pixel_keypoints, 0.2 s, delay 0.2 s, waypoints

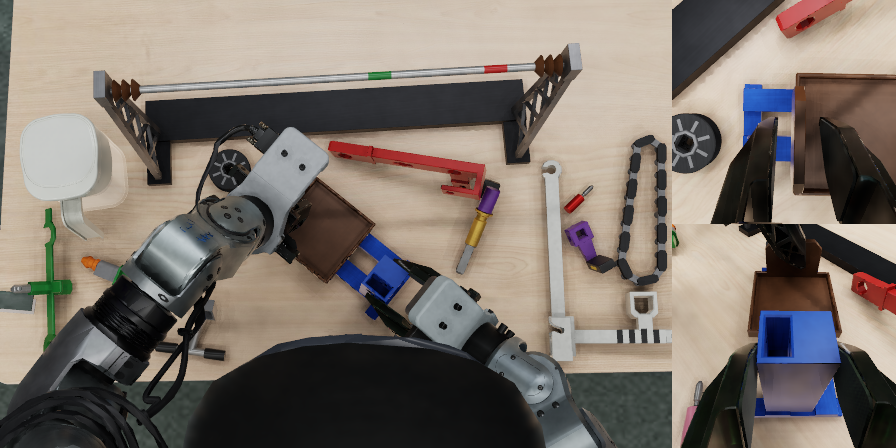R 52 59 745, -70 -49 52, 63 -76 14, 37. L -44 -26 783, 33 -23 91, 77 63 -12, 23. Camera 821, 0 -18 -98

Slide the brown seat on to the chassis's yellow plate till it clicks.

R650698502547607507559584501 L389513454461496461424452463
